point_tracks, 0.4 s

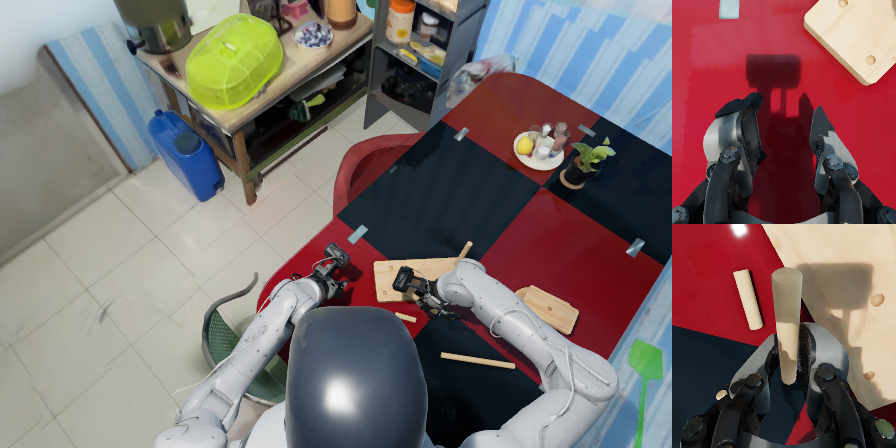R 248 224 1270, -29 34 90, 45 -78 43, 14. L 11 157 1267, 47 -14 87, 75 58 -31, 36. Camera 1300, 1 -48 -88
0: (440.9, 292.2, 1.162)
1: (418.2, 305.2, 1.262)
2: (422.5, 295.1, 1.277)
10: (319.3, 288.7, 1.162)
11: (347.0, 283.6, 1.259)
12: (332.7, 271.8, 1.276)

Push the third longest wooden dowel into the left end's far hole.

0: (435.0, 276.4, 1.188)
1: (403.3, 274.5, 1.284)
2: (406.9, 269.5, 1.292)
10: (319.3, 288.8, 1.162)
11: (347.1, 283.6, 1.258)
12: (332.7, 271.8, 1.276)
